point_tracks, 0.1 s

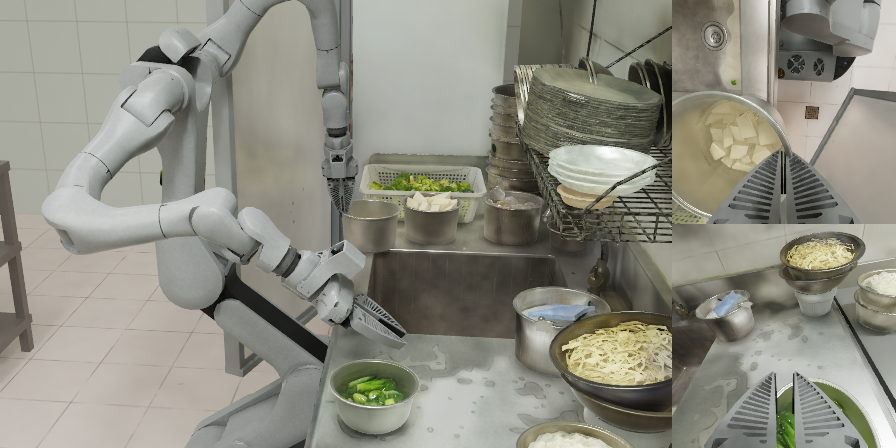R 111 206 1456, 79 56 25, -8 51 -86, 22. L 21 -35 2285, 7 88 47, -100 5 6, 2. Camera 851, 0 -94 -34
0: (345.4, 301.7, 1.425)
1: (397.2, 329.9, 1.474)
2: (396.8, 344.4, 1.438)
10: (340.4, 173.5, 2.229)
11: (339.5, 211.8, 2.286)
12: (347.2, 211.4, 2.284)

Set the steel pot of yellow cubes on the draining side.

0: (364.3, 280.3, 1.468)
1: (413.7, 306.0, 1.522)
2: (414.9, 321.2, 1.481)
10: (340.8, 171.1, 2.225)
11: (340.5, 209.6, 2.282)
12: (347.5, 209.2, 2.281)
